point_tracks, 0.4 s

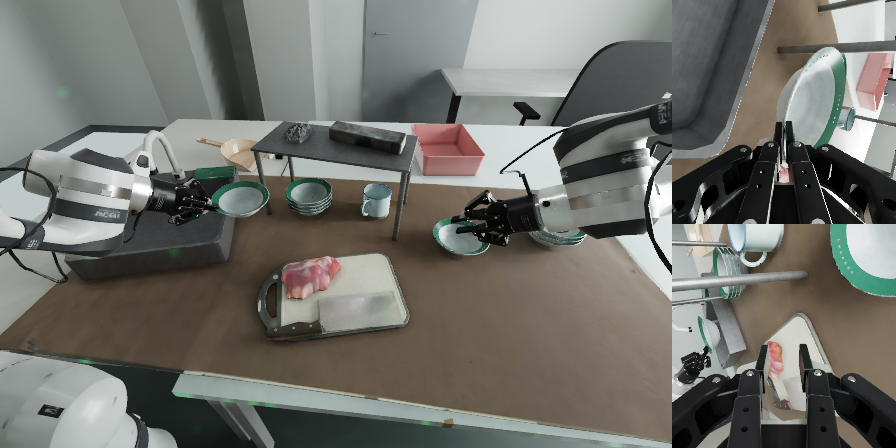R 294 2 687, -68 16 72, 49 82 28, 30. L -328 -45 767, 57 14 81, 49 -85 -20, 6. Camera 623, -2 -76 -65
0: (515.6, 215.7, 0.601)
1: (455.2, 216.1, 0.680)
2: (462.9, 233.2, 0.694)
10: (165.8, 197.6, 0.670)
11: (215.1, 203.0, 0.765)
12: (211.1, 211.4, 0.770)

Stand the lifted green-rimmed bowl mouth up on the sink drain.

0: (565.0, 223.0, 0.638)
1: (502.1, 225.1, 0.716)
2: (509.5, 240.8, 0.730)
10: (119.5, 196.8, 0.700)
11: (170.4, 200.7, 0.801)
12: (168.2, 207.3, 0.804)
